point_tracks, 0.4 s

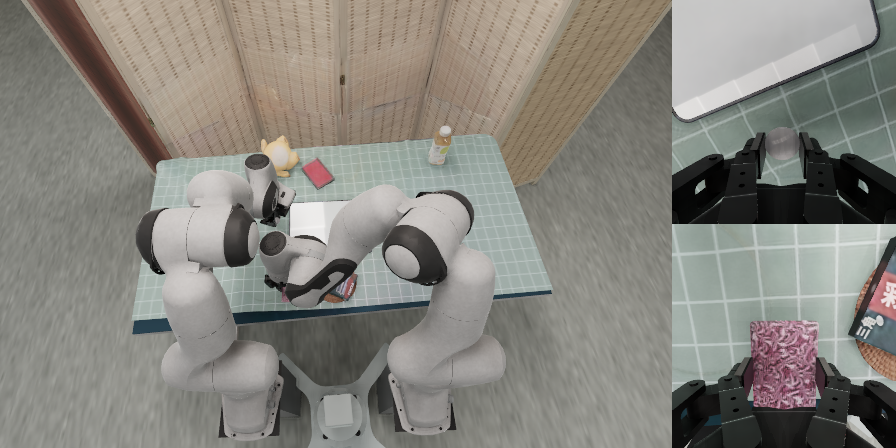R -149 207 1235, 2 48 87, 100 -2 -2, 50. L -217 -18 1354, 1 48 88, -33 83 -45, 27. Camera 1235, -2 -48 -88
0: (284.9, 274.0, 1.130)
1: (279.3, 287.9, 1.236)
2: (301.0, 287.6, 1.234)
10: (269.4, 200.9, 1.248)
11: (272.3, 224.5, 1.343)
12: (277.7, 213.5, 1.364)

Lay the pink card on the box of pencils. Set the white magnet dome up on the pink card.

0: (284.6, 273.7, 1.128)
1: (281.4, 287.3, 1.234)
2: (298.2, 287.1, 1.233)
10: (269.2, 200.3, 1.247)
11: (273.1, 222.1, 1.345)
12: (276.7, 214.8, 1.359)
